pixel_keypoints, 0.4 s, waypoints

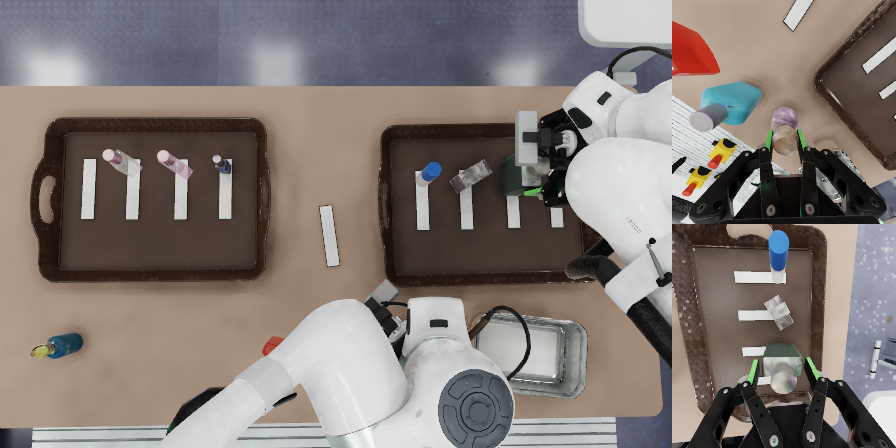R 319 -91 790, -30 10 95, 0 -99 11, 78. L 116 191 749, -4 10 99, 71 -70 10, 42. Camera 854, 3 -10 -99

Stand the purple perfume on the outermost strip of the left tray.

R762383423700450435698376433 L590706444578675451567690456
